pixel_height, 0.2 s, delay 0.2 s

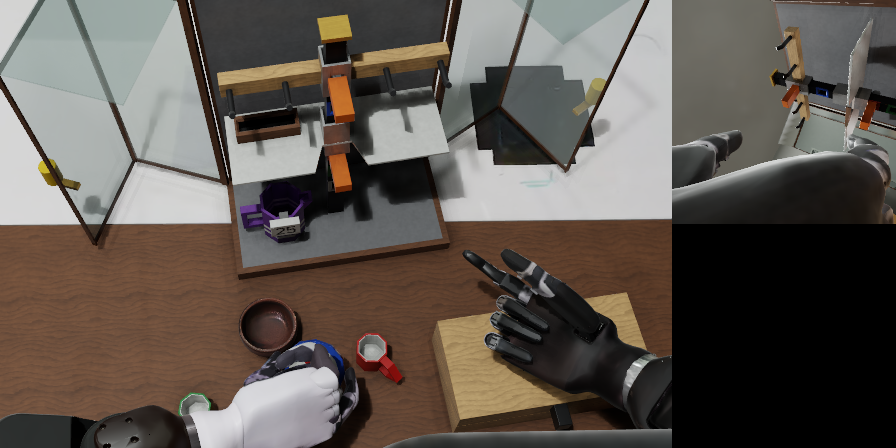R 143 677 320, -57 -52 64, -27 85 45, 76, tips -26 75 166, -27 169 169, -36 102 114, -47 103 106, -63 105 95. L -26 791 253, 9 62 78, 98 8 -18, 61, tips 14 94 156, 12 174 153, 27 113 100, 43 111 100, 65 111 101. Camera 858, 0 89 46, 100 0 0

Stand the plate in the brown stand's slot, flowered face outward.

R491259181500499501506t500500500i500499500 L299314109532488496484t500500500m500500500
